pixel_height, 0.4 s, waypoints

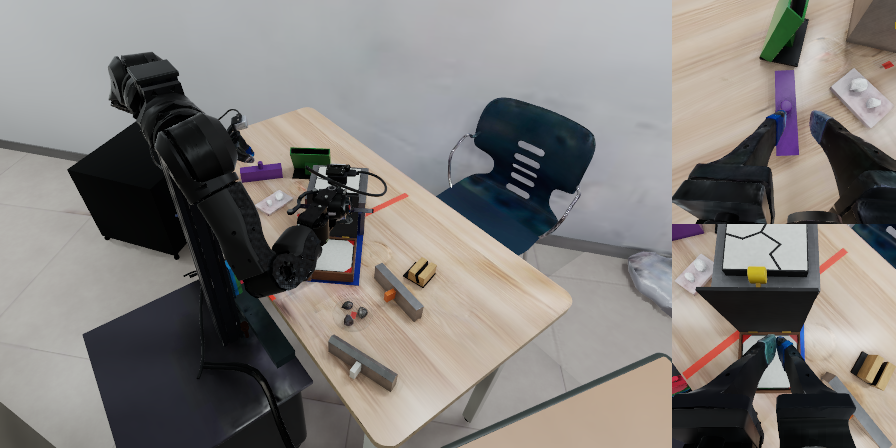R 4 670 767, 7 71 70, 100 0 -10, 0. L -263 737 1097, 73 68 9, 14 -1 -99, 26. Camera 825, 0 68 73, 100 0 0

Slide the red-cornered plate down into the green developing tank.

R346247075483501501500 L249163119521535471498
